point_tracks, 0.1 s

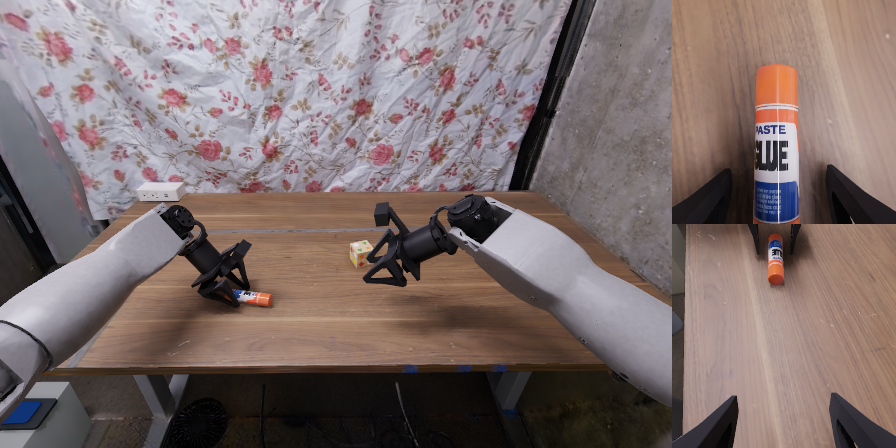R 69 86 651, -77 44 47, 21 -51 83, 57. L -218 159 752, 56 76 33, -19 50 -84, 58. Base. Camera 549, 0 -85 -52
0: (425.9, 242.8, 0.595)
1: (368.6, 280.7, 0.620)
2: (373.6, 256.3, 0.683)
10: (203.2, 255.5, 0.713)
11: (232.2, 306.2, 0.719)
12: (247.1, 282.9, 0.785)
base: (0.000, 0.000, 0.000)

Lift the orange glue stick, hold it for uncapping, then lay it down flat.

0: (425.9, 242.8, 0.595)
1: (368.6, 280.9, 0.619)
2: (373.6, 256.1, 0.684)
10: (204.4, 257.6, 0.716)
11: (233.4, 308.0, 0.723)
12: (248.2, 284.3, 0.789)
